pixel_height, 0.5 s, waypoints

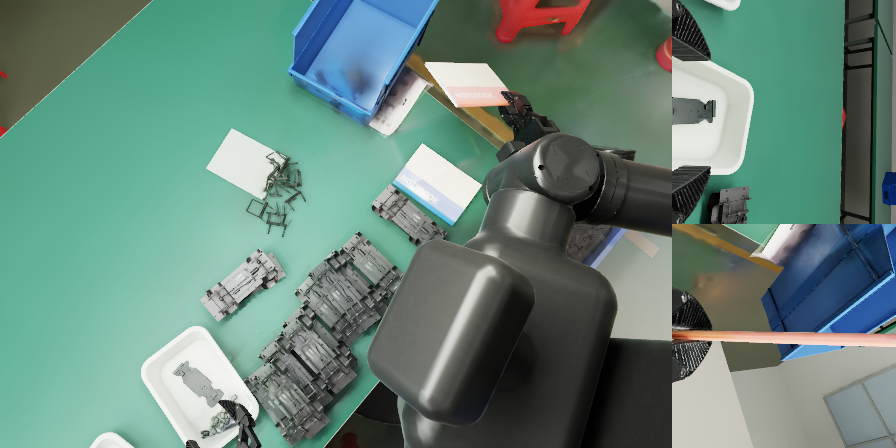R 394 1007 516, -31 31 90, 33 -85 41, 7. L -269 1037 -195, -69 47 55, 62 -1 79, 90. Camera 1224, 0 98 21, 100 0 0

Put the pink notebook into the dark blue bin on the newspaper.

R442039274491547513493 L206421188500500500501
